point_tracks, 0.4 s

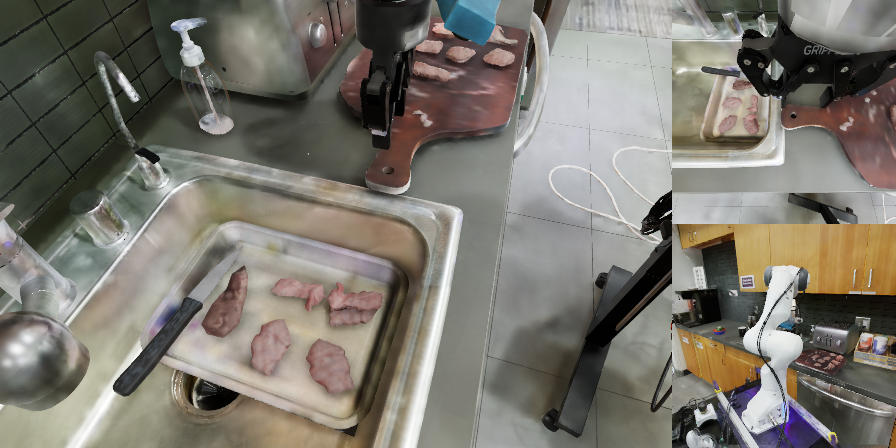R 67 -123 524, 8 63 77, 34 -74 57, 62. Camera 422, -7 -63 -78
0: (391.8, 31.3, 0.431)
1: (379.9, 146.9, 0.500)
2: (397.7, 106.9, 0.547)

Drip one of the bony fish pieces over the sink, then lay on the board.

0: (346.5, 94.8, 0.405)
1: (350.2, 208.0, 0.473)
2: (367.2, 158.9, 0.520)
